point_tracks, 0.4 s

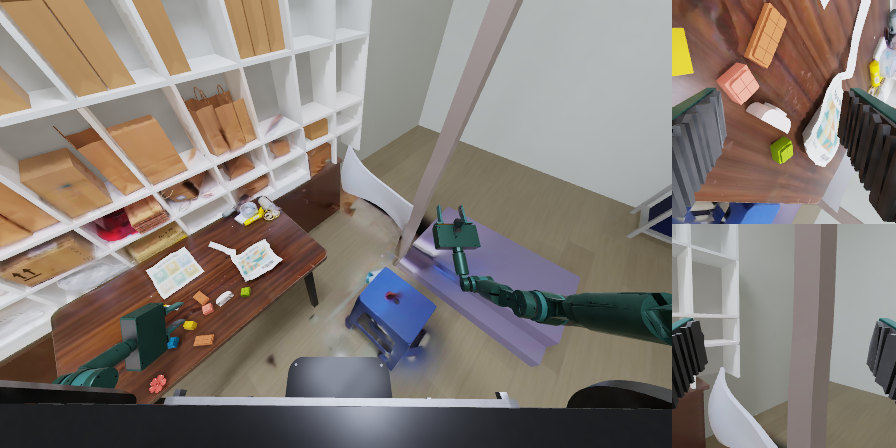R 463 -61 886, 0 -94 35, 100 0 -2, 80. L -533 303 738, 5 -10 99, -2 -99 -10, 53. Base. Camera 891, -1 -64 -77
0: (455.4, 237.2, 0.845)
1: (437.4, 209.0, 0.887)
2: (462.3, 208.9, 0.886)
10: (145.9, 335.0, 0.618)
11: (177.4, 303.1, 0.734)
12: (179.3, 323.7, 0.741)
base: (0.000, 0.000, 0.000)

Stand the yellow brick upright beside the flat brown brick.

0: (455.4, 237.3, 0.845)
1: (437.5, 209.0, 0.887)
2: (462.3, 208.9, 0.886)
10: (148.1, 337.5, 0.629)
11: (183.5, 307.6, 0.745)
12: (176.3, 325.7, 0.752)
